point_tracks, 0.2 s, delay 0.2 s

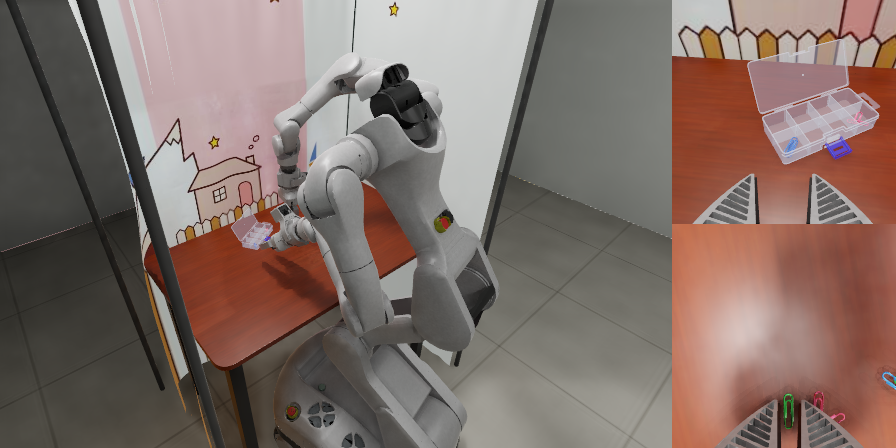R -164 5 1594, 1 83 56, 48 49 -73, 13. L -234 65 1419, -57 20 80, 70 -41 59, 37. Base. Camera 923, 0 -83 -56
0: (291.1, 198.3, 1.526)
1: (291.5, 223.1, 1.606)
2: (294.9, 227.4, 1.582)
10: (283.7, 237.1, 1.323)
11: (273.9, 239.6, 1.436)
12: (260.6, 246.9, 1.402)
base: (0.000, 0.000, 0.000)

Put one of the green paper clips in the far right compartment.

0: (291.1, 199.3, 1.529)
1: (291.5, 224.1, 1.608)
2: (294.9, 228.3, 1.585)
10: (283.7, 237.0, 1.323)
11: (274.0, 239.5, 1.437)
12: (260.5, 246.9, 1.402)
base: (0.000, 0.000, 0.001)
